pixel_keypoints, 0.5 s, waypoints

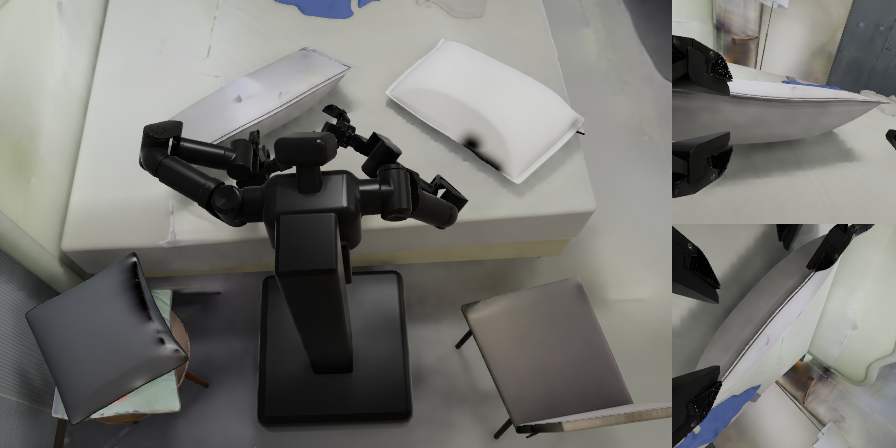R -63 -357 2086, -63 -43 65, 42 -89 -19, 72. L -264 -291 2119, 2 -62 78, 32 74 59, 45. Camera 1953, -6 -45 -89

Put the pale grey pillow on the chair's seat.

R490356501466362504468328500 L408445504419431505410405504
